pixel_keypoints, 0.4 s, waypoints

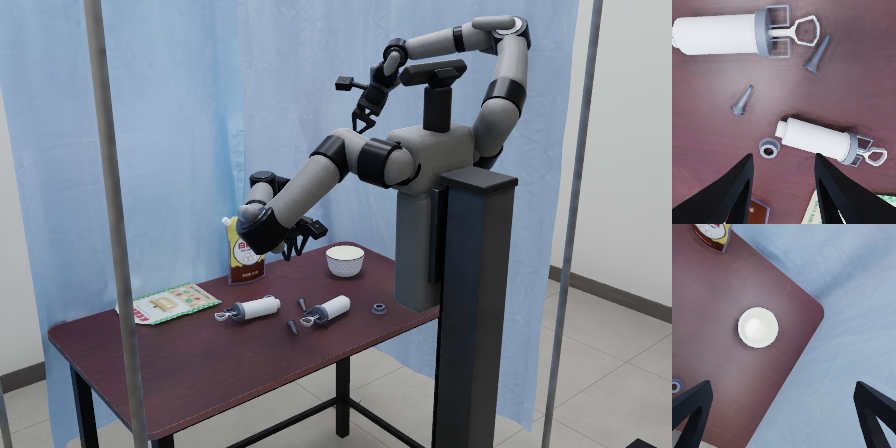R 69 -276 1990, -35 65 68, 28 -62 74, 89. L -112 78 1866, 2 93 38, -65 30 -70, 39. Camera 907, 0 -94 -34

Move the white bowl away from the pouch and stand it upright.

L482482566480546569487533569
